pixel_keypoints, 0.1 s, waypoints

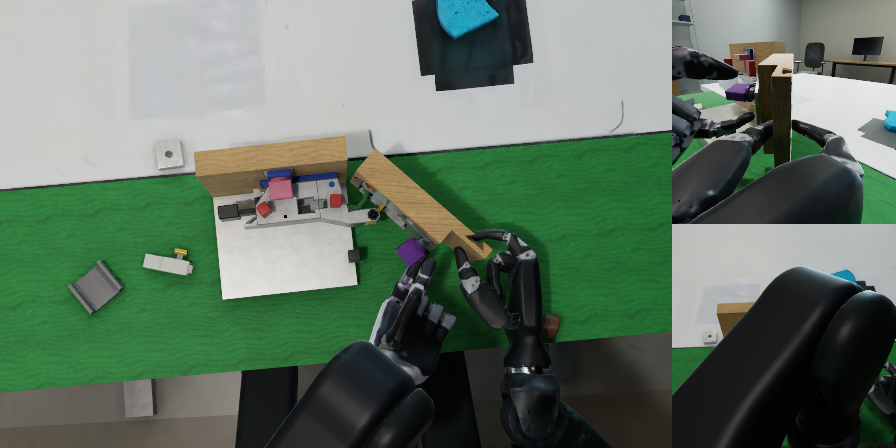R 154 23 1131, -80 -61 4, 61 -79 9, 14, tips 6 100 171, 8 133 184, -6 94 121, -25 98 124, -43 98 120. L 104 43 1106, 36 -92 -14, -3 -17 99, 43, tips 5 111 164, 5 176 168, 14 113 108, 34 116 106, 51 119 104. Camera 1218, 0 -13 -99

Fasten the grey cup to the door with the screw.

R709620501623538501634519499t500499500i500499500l500500500 L545693491580548504589557497t500500500i500500500
